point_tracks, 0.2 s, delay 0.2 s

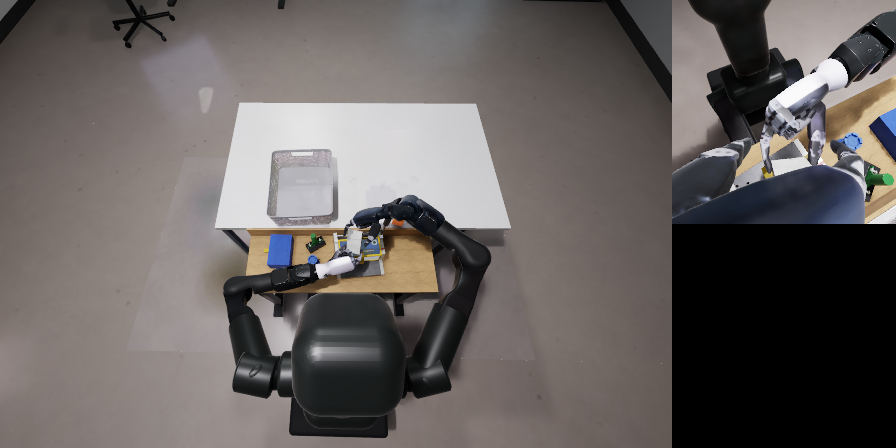R 72 54 919, -29 88 38, -89 -39 21, 70, tips -17 82 170, -18 167 178, -22 93 113, -40 97 114, -58 100 109. L 64 97 1021, 35 -76 55, 93 23 -27, 52, tips -12 100 158, -12 175 164, 3 107 105, 22 112 108, 41 115 108. Camera 1116, 1 -40 -92
0: (368.6, 208.4, 0.874)
1: (368.8, 244.9, 0.909)
2: (345.0, 234.3, 0.929)
3: (-0.017, 0.082, 0.170)
4: (-0.018, 0.167, 0.178)
5: (-0.022, 0.093, 0.113)
6: (-0.040, 0.097, 0.114)
7: (-0.058, 0.100, 0.109)
10: (342.0, 276.1, 0.955)
11: (361.5, 251.6, 1.011)
12: (343.7, 246.7, 1.030)
13: (-0.012, 0.100, 0.158)
14: (-0.012, 0.175, 0.164)
15: (0.003, 0.107, 0.105)
16: (0.022, 0.112, 0.108)
17: (0.041, 0.115, 0.108)

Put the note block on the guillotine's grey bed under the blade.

0: (368.2, 208.6, 0.876)
1: (369.2, 245.5, 0.909)
2: (344.0, 234.1, 0.931)
10: (336.7, 284.0, 0.949)
11: (353.1, 257.2, 1.001)
12: (346.9, 254.7, 1.008)
